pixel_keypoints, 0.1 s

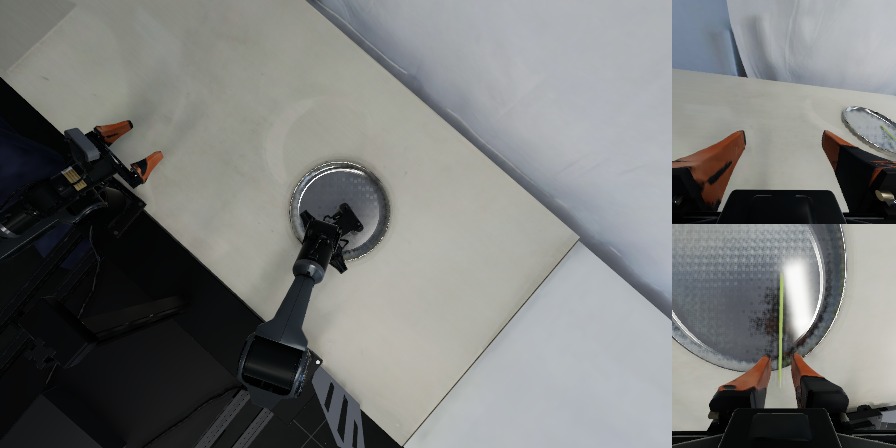R -28 48 997, -1 11 99, 57 82 -9, 29. L -432 -182 907, 69 -61 39, 71 68 -19, 100. Camera 1057, 0 -8 -100

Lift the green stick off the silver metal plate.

R490524536486518532496538533
